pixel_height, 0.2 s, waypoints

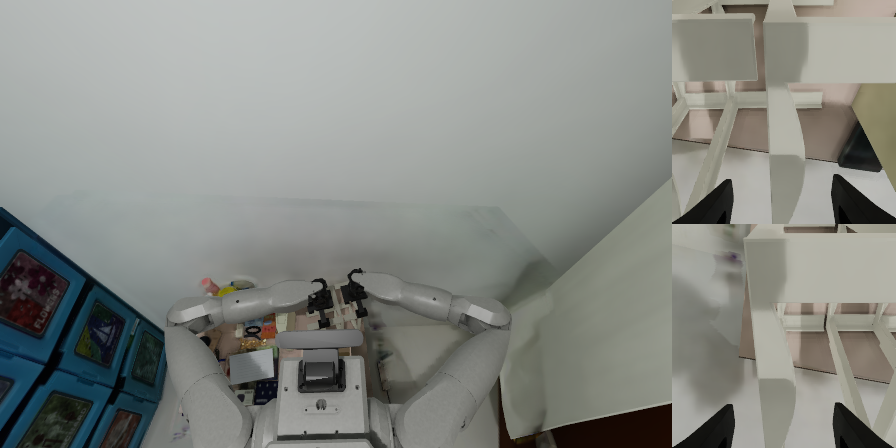R 44 1143 559, -4 99 15, -97 0 -25, 50. L -97 1144 520, -6 99 15, -97 -2 -24, 52. Camera 1386, -2 76 65, 100 3 0

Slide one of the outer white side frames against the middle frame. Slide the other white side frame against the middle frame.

R357296297501500500540 L319306295501500499538
